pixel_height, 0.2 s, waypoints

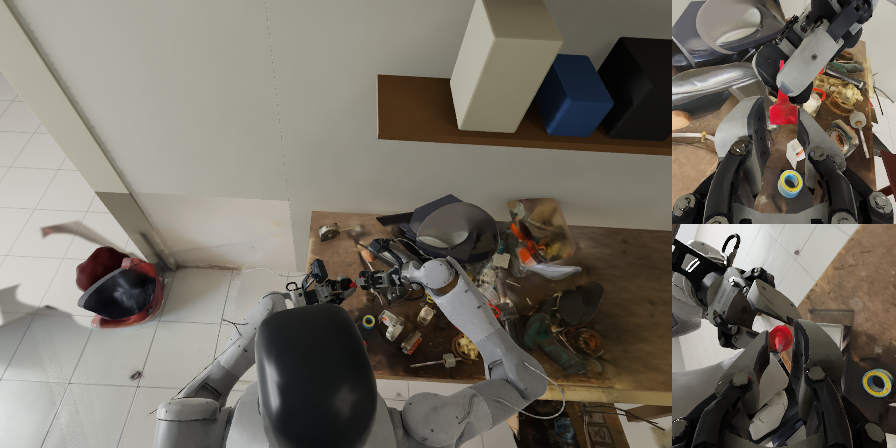R 101 1062 516, -85 51 14, 50 70 51, 15. L 81 1078 506, 95 -4 32, 30 -25 -92, 21. Camera 1294, 2 83 56, 100 -3 0

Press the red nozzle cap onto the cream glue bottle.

R359282231500500500485 L352287215500500500515
